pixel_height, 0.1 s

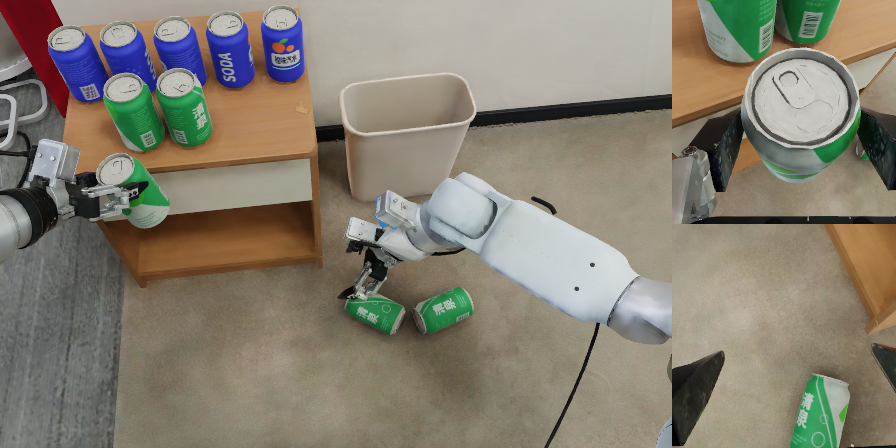R 13 967 466, -57 82 5, 17 6 98, 95. L -297 692 480, 37 60 71, 93 -16 -34, 66. Camera 1193, 0 86 51, 100 0 0

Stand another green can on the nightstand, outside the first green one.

R356281199498507490499 L098164529500498504459
